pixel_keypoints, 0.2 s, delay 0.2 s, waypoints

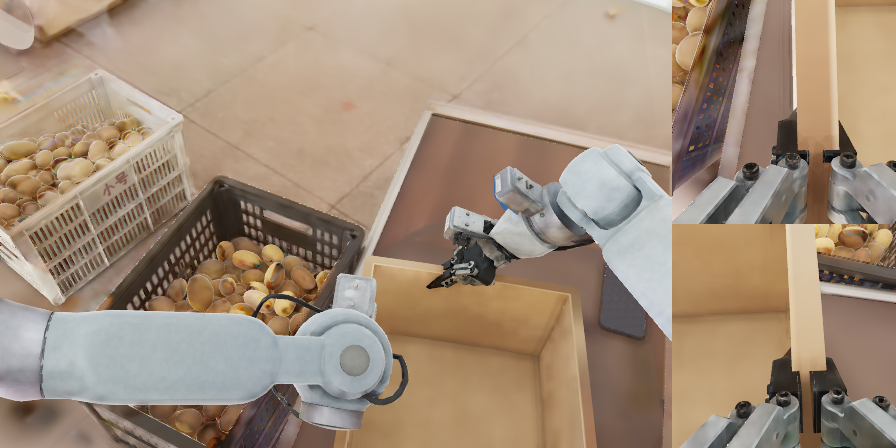R 144 89 934, -58 45 68, 17 -75 64, 5. L 24 197 857, 7 25 97, 99 13 -10, 5. Camera 926, 0 -66 -75

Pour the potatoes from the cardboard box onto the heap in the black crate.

R656544508596610502597578512 L515715507533721505505714507
